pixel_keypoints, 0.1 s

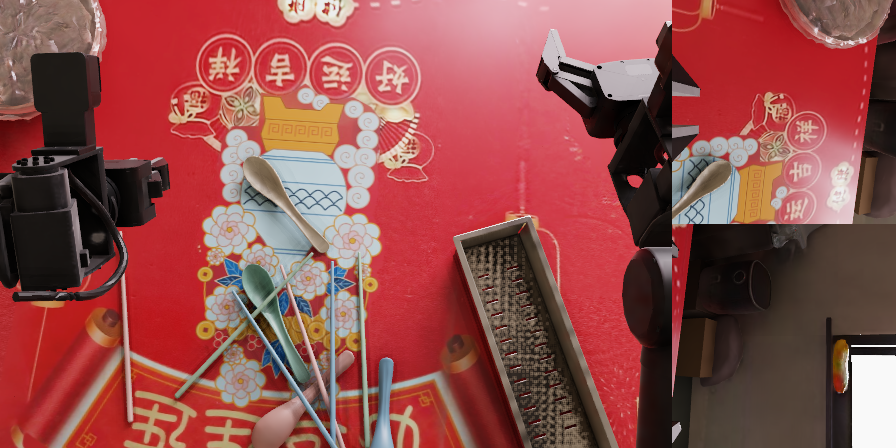R 265 -198 715, -8 -84 53, 100 -8 3, 107. L -200 -54 750, 10 -26 96, 99 0 -11, 22. Camera 851, 0 -29 -96

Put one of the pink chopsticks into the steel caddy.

L225559528285584529250590522
